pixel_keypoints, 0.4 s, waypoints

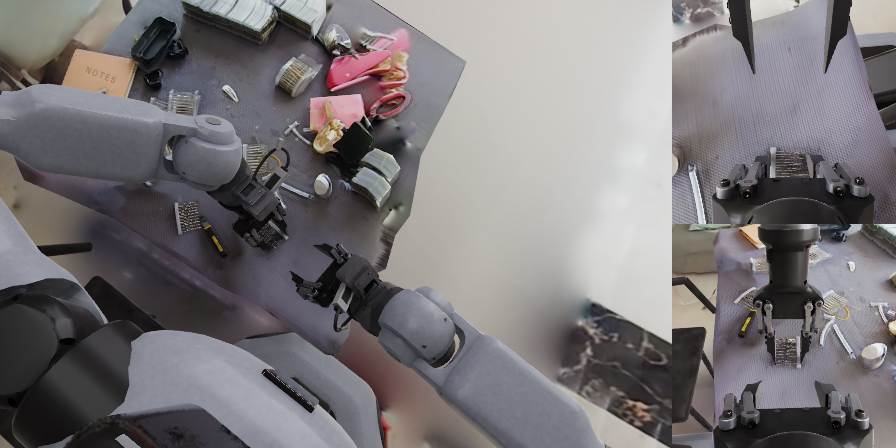R -54 63 908, -53 -25 81, 66 -72 21, 60. L -113 30 988, 22 45 86, -66 72 -21, 40. Camera 970, 0 -28 -96

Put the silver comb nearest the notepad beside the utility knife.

R507589500455578501484531500 L418479500427546498454502502
